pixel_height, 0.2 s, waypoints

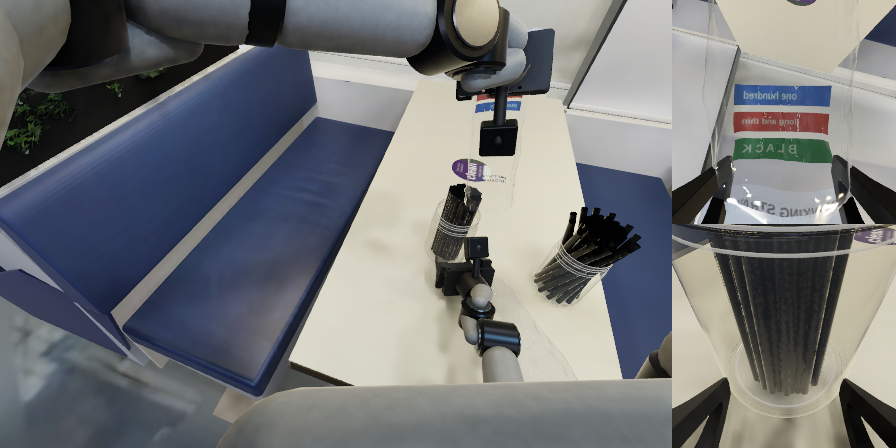R 273 620 480, -7 33 94, 100 1 7, 70. L 238 202 487, 40 51 76, -92 24 32, 63. Base. Camera 648, 0 72 69, 100 0 0

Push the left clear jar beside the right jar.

R455252026500500499501 L498080446489490494497 B500500500
